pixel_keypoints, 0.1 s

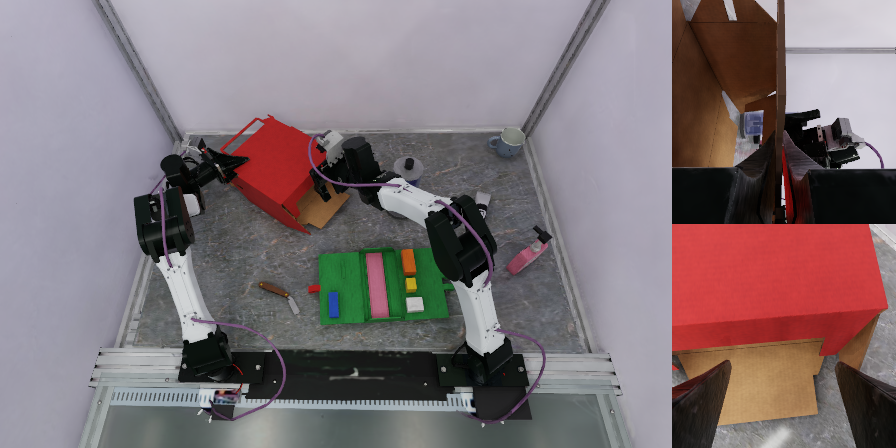R -25 -128 1064, -62 -27 73, 69 -64 35, 86. L -261 -183 1090, 75 -59 30, -4 -49 -87, 2. Camera 970, -4 -50 -87

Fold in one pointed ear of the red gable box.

R528433506488437513516407510 L372439501408401505409406498
